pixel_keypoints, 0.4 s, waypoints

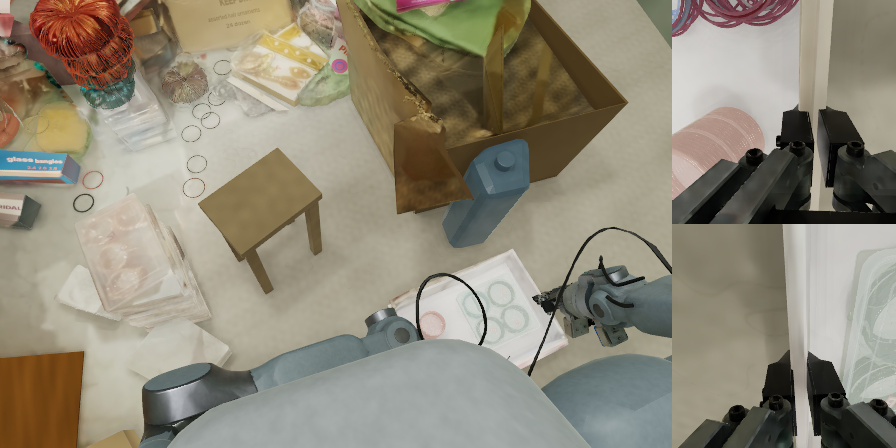R 475 175 1163, -13 13 98, -92 36 -17, 8. L 172 299 1113, 26 30 92, -89 45 10, 5. Camera 1186, 0 -38 -93

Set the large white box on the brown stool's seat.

R730609495704604495697609497 L571687492574695493581689493
